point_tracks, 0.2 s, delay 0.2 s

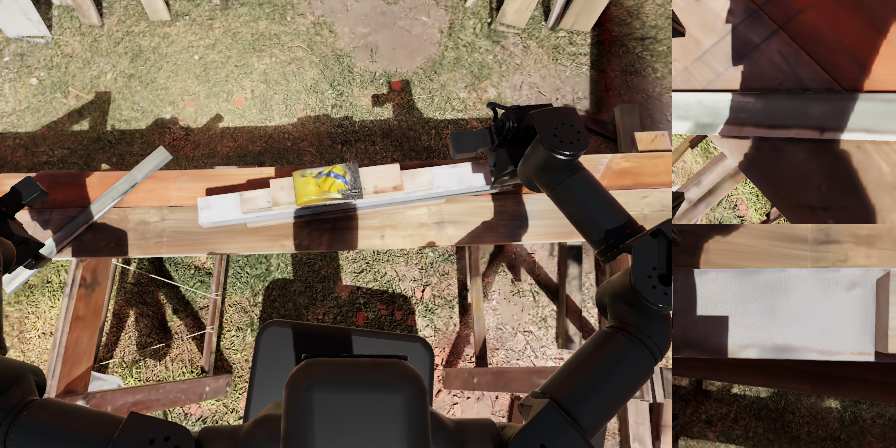R 352 -132 1003, -1 26 97, -14 -96 25, 105. L -686 51 987, -1 27 96, 71 68 -18, 104. Camera 1015, 0 -26 -97
0: (508.0, 144.9, 0.887)
1: (493.8, 192.4, 0.987)
2: (481.7, 142.8, 1.019)
10: (-3.6, 233.4, 0.871)
11: (51.6, 265.3, 0.976)
12: (19.7, 227.9, 0.998)

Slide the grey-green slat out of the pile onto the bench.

0: (520.6, 149.1, 0.893)
1: (505.3, 196.0, 0.994)
2: (493.1, 146.6, 1.025)
10: (-3.7, 233.4, 0.871)
11: (51.6, 265.3, 0.975)
12: (19.6, 227.9, 0.998)
